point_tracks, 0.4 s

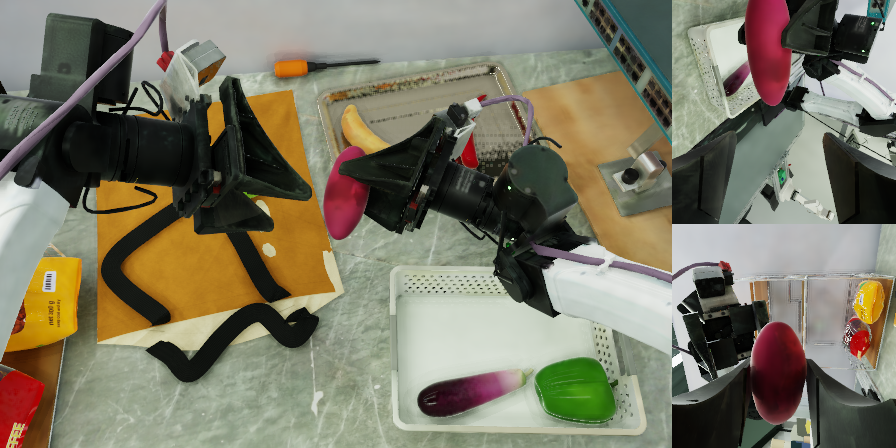R 16 -50 638, -92 -38 13, -9 51 86, 42. L -55 -21 559, 84 6 55, 53 -37 -76, 72. Camera 804, -1 -46 -89
0: (454.3, 220.0, 0.622)
1: (354.2, 161.1, 0.612)
2: (347.8, 193.7, 0.664)
10: (151.6, 190.6, 0.493)
11: (301.3, 181.1, 0.524)
12: (257.6, 219.9, 0.594)

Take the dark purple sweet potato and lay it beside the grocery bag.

0: (455.3, 215.0, 0.613)
1: (351.0, 167.1, 0.615)
2: (348.6, 177.3, 0.633)
10: (155.8, 187.1, 0.498)
11: (303.8, 178.3, 0.530)
12: (259.0, 217.8, 0.600)
